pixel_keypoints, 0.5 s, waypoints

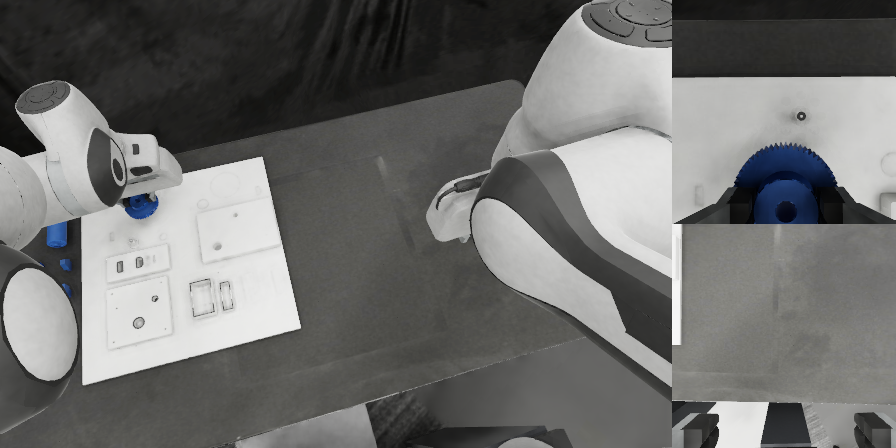R 201 -2 525, 3 46 89, 96 -27 11, 77. L -377 -48 818, 2 42 91, 97 -24 9, 33. Camera 790, -1 -43 -90

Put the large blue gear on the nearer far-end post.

R702412500625515500702481500 L282414533322461528297468528
